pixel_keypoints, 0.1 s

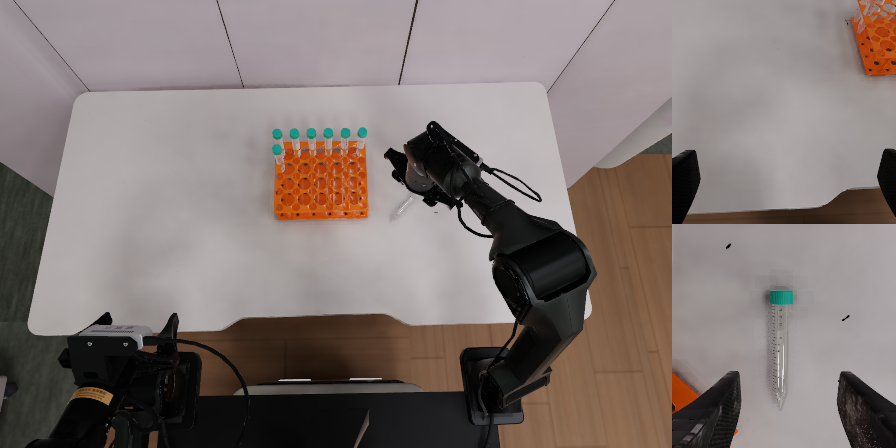R 169 -74 884, 10 19 98, 74 64 -20, 54. L -308 153 668, 2 -55 83, 100 1 -2, 99. Camera 921, 1 -30 -95

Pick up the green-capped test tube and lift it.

R580420525562429523591466520
